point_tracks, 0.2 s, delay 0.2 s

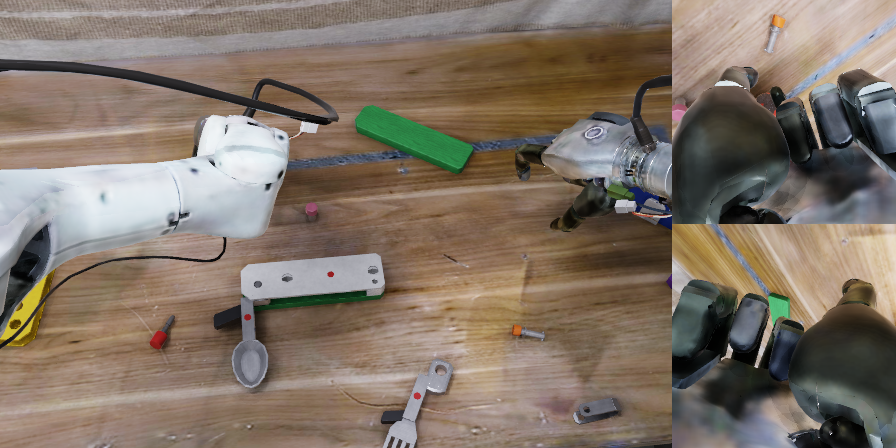R 263 -32 924, -10 42 90, 42 84 -34, 62, tips -17 -124 248, -16 -198 249, 5 -144 145, 30 -140 147, 46 -147 132. L -133 -45 1029, -23 64 73, -37 -75 55, 21, tips -44 149 232, -44 180 231, -22 150 141, 1 149 140, 15 160 128. Camera 881, 0 -57 -82
0: (586.2, 149.5, 0.816)
1: (530.6, 171.4, 0.938)
2: (564.7, 226.2, 0.910)
3: (-0.017, -0.124, 0.248)
4: (-0.016, -0.198, 0.249)
5: (0.005, -0.144, 0.145)
6: (0.030, -0.140, 0.147)
7: (0.046, -0.147, 0.132)
10: (252.7, 128.1, 0.941)
11: (235.8, 181.1, 1.040)
12: (244.8, 202.9, 1.018)
13: (-0.044, 0.149, 0.232)
14: (-0.044, 0.180, 0.231)
15: (-0.022, 0.150, 0.141)
16: (0.001, 0.149, 0.140)
17: (0.015, 0.160, 0.128)

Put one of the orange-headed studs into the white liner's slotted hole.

0: (591.9, 148.6, 0.817)
1: (535.8, 169.0, 0.940)
2: (571.1, 225.6, 0.911)
10: (228.9, 134.7, 0.939)
11: (221.8, 186.6, 1.041)
12: (237.0, 205.7, 1.023)
